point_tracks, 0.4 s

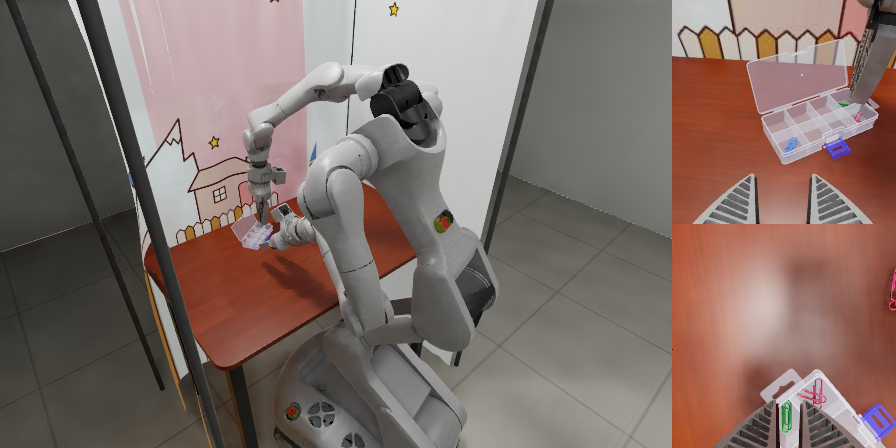R -278 -13 1581, -5 81 58, 54 51 -67, 15. L -234 65 1420, -57 20 80, 70 -40 59, 37. Base. Camera 923, 0 -83 -56
0: (261.3, 193.5, 1.512)
1: (261.0, 218.2, 1.593)
2: (264.9, 222.8, 1.570)
10: (283.8, 237.0, 1.324)
11: (274.1, 239.5, 1.437)
12: (260.8, 246.7, 1.403)
base: (0.000, 0.000, 0.000)

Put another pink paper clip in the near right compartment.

0: (276.9, 193.4, 1.507)
1: (276.4, 218.0, 1.590)
2: (280.7, 223.3, 1.562)
10: (283.8, 236.9, 1.324)
11: (274.2, 239.4, 1.437)
12: (260.6, 246.8, 1.402)
